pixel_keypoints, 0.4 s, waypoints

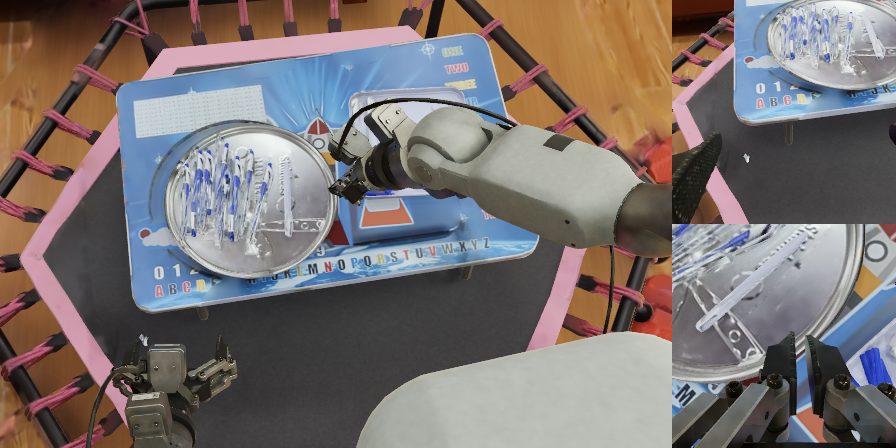R -1 -53 1354, -42 14 90, 63 -67 40, 10. L -202 149 1178, -6 -46 88, 100 -7 3, 100. Camera 1262, 0 -42 -91

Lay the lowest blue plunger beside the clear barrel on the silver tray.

R563390513528449511532427510
